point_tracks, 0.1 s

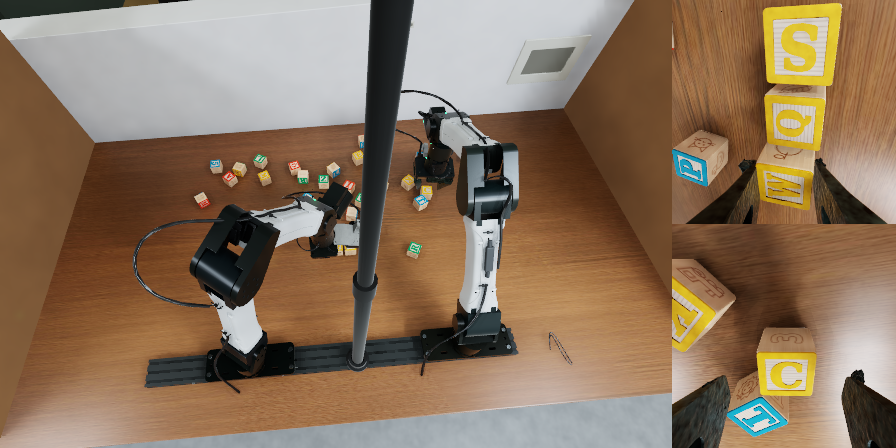R 267 -111 1069, 2 49 87, 100 4 -5, 56. L -30 57 988, 3 30 95, 9 95 -30, 32. Camera 920, -2 -51 -86
0: (437.2, 159.1, 0.964)
1: (414.9, 185.3, 1.071)
2: (441.5, 186.3, 1.067)
10: (321.8, 232.9, 0.874)
11: (325.5, 254.7, 0.980)
12: (323.8, 235.8, 0.996)

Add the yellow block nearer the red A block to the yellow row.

0: (435.3, 165.1, 0.983)
1: (413.7, 190.9, 1.089)
2: (440.0, 191.7, 1.085)
10: (322.3, 235.0, 0.882)
11: (324.5, 254.0, 0.990)
12: (323.6, 242.5, 1.000)
